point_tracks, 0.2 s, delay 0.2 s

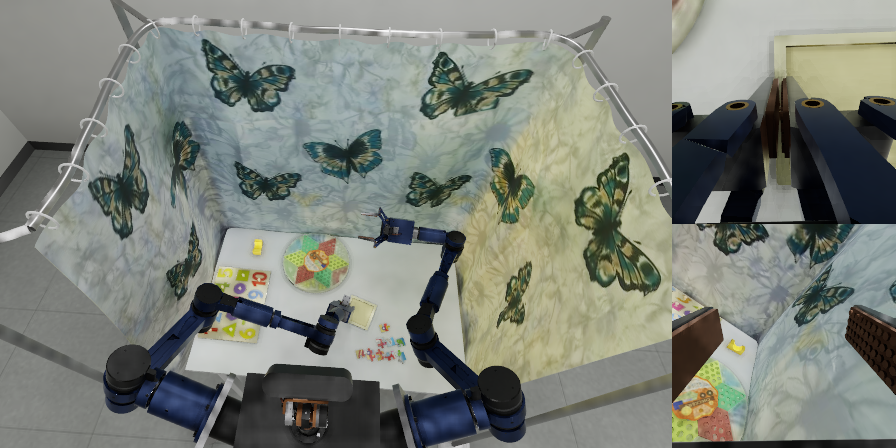R 83 4 1291, -99 -14 9, 13 -98 -12, 75. L 44 314 1444, 20 6 98, 91 35 -21, 2. Camera 1390, 2 -57 -82
0: (394.8, 230.2, 1.280)
1: (358.1, 238.7, 1.297)
2: (361.8, 211.7, 1.285)
10: (341.6, 310.6, 1.327)
11: (350.1, 306.6, 1.442)
12: (344.9, 304.4, 1.446)

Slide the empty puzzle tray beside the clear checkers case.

0: (394.0, 230.7, 1.280)
1: (357.4, 239.4, 1.297)
2: (361.1, 212.2, 1.286)
10: (343.5, 304.6, 1.339)
11: (352.7, 301.7, 1.453)
12: (348.1, 299.4, 1.458)
